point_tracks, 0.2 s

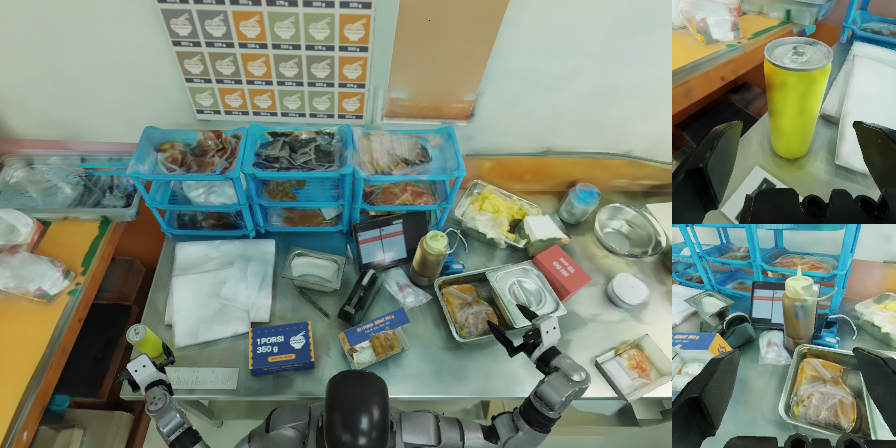R 386 209 906, -45 -55 70, 89 -35 30, 81. L -483 333 1022, -50 -49 72, 85 -43 30, 79. Camera 1131, 1 -57 -82
0: (550.0, 357.3, 0.821)
1: (488.8, 325.5, 0.890)
2: (522.7, 306.9, 0.921)
10: (155.9, 390.7, 0.936)
11: (166.5, 343.8, 1.037)
12: (128.2, 364.2, 1.008)

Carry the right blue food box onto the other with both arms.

0: (549.9, 357.2, 0.821)
1: (488.8, 325.5, 0.890)
2: (522.6, 306.9, 0.921)
10: (155.4, 391.6, 0.934)
11: (166.0, 344.4, 1.035)
12: (127.3, 365.5, 1.005)
